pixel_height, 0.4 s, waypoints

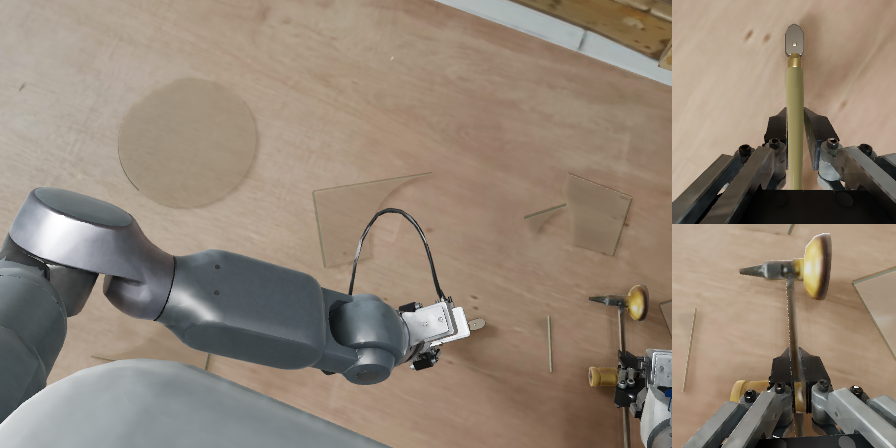R 430 1176 96, 1 81 59, 100 0 -1, 7. L 154 1184 126, 41 91 11, 26 0 -97, 14. Camera 1199, 0 97 25, 100 0 0

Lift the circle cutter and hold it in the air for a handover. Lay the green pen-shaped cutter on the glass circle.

R625354033500500500493 L439334026499500500486
